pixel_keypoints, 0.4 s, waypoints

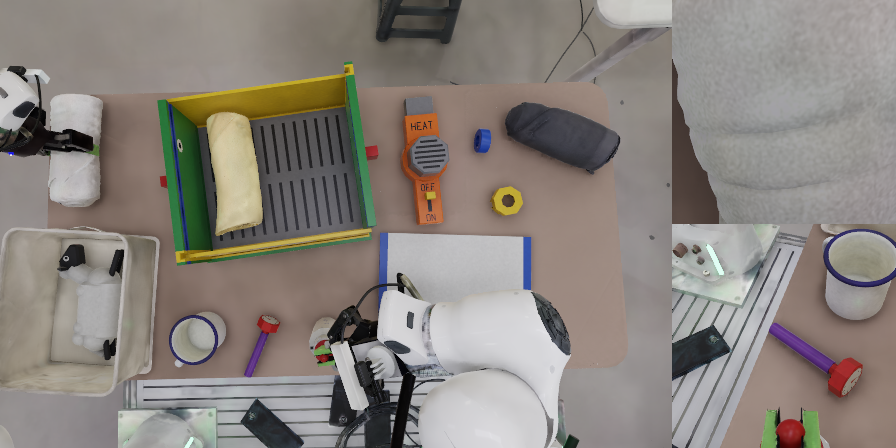R -17 208 638, -73 31 61, -34 -94 6, 13. L -524 -147 822, 15 5 99, 99 -4 -15, 73. Camera 845, -1 -6 -100

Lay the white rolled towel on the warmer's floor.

R550683500492706500488687499 L168356426240382440216385434
